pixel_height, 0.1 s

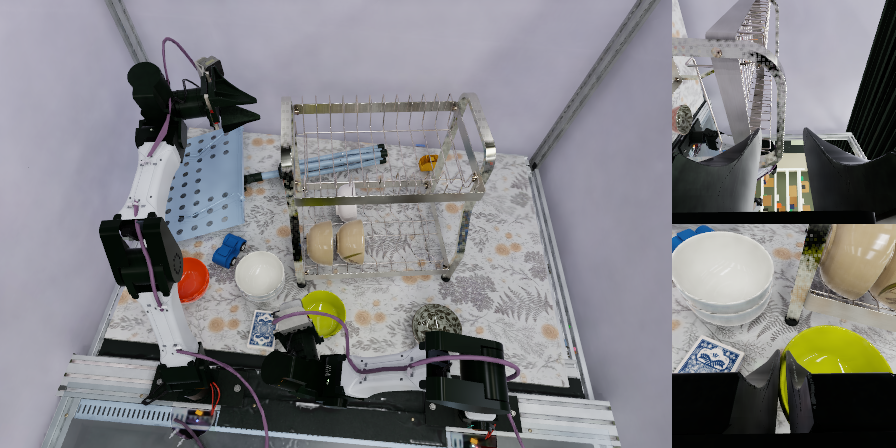R -69 854 289, -23 22 95, 95 -15 27, 8. L -155 542 599, 98 -3 19, -3 -100 3, 37. Camera 954, 2 85 52, 100 -2 0

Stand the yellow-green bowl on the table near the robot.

R303317064502502490492 L254108418503502500501
